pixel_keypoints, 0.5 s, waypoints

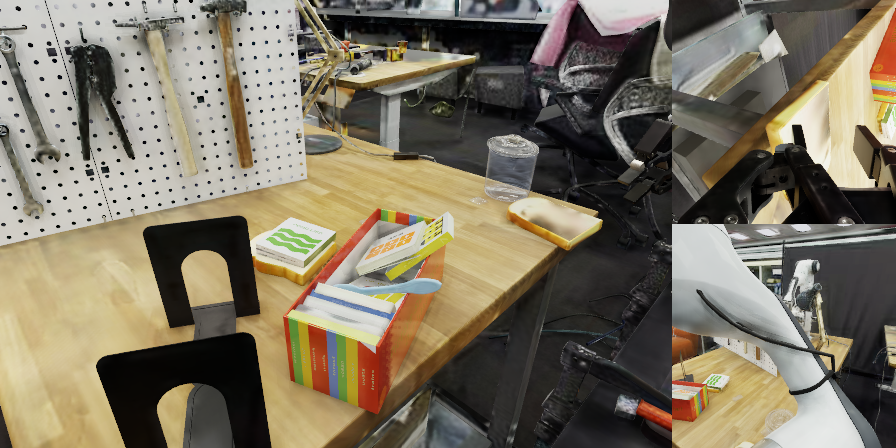R 482 -59 720, -74 68 4, -57 -59 -57, 42. Camera 393, -3 -87 -49

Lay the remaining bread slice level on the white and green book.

R845374508795466507788431507
